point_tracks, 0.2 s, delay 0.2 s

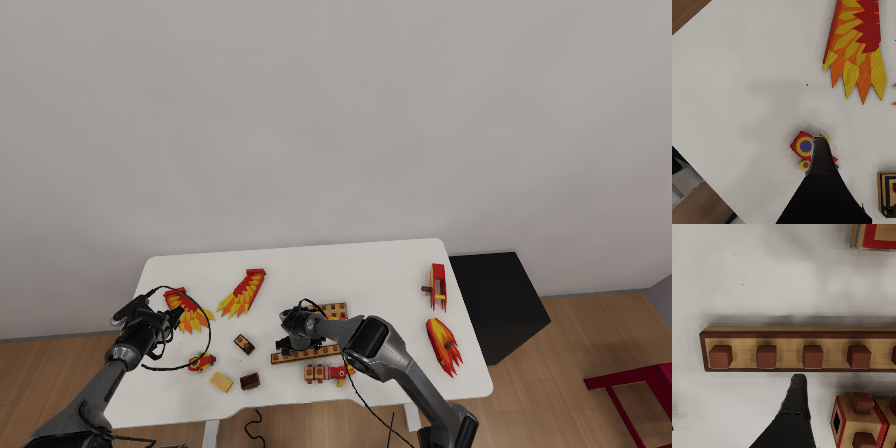R -103 386 986, -1 64 77, 99 -12 11, 68. L -458 283 841, -32 36 88, 63 -61 48, 43. Camera 1073, -1 -63 -77
0: (299.5, 334.9, 0.894)
1: (288.3, 351.5, 0.981)
2: (316.7, 346.8, 0.991)
10: (153.5, 328.7, 0.735)
11: (172.3, 322.6, 0.856)
12: (150.9, 341.2, 0.826)

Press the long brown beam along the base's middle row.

0: (300.1, 334.1, 0.891)
1: (289.5, 351.0, 0.979)
2: (318.2, 346.3, 0.987)
10: (153.6, 328.7, 0.735)
11: (172.4, 322.6, 0.856)
12: (150.9, 341.3, 0.826)
